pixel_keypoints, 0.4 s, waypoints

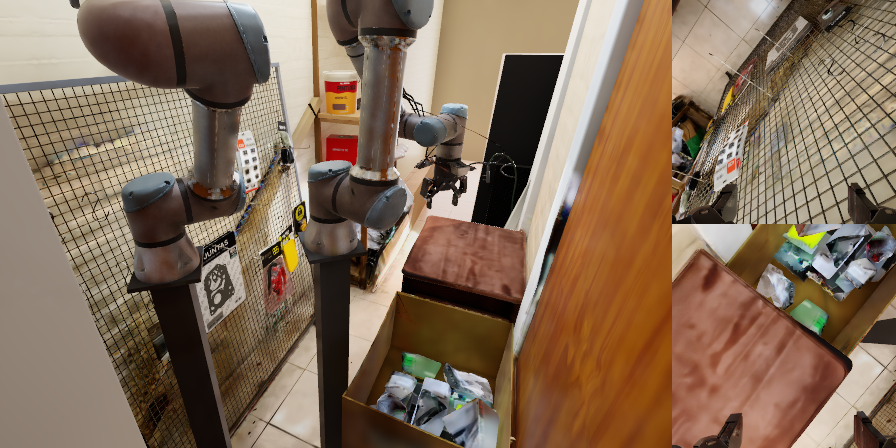R 346 -56 1167, 1 88 47, -97 13 -21, 88. L -460 -440 1045, -14 55 83, -96 13 -25, 87. Camera 720, 0 -89 -46

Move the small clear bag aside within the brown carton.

R631483468641534459608533478
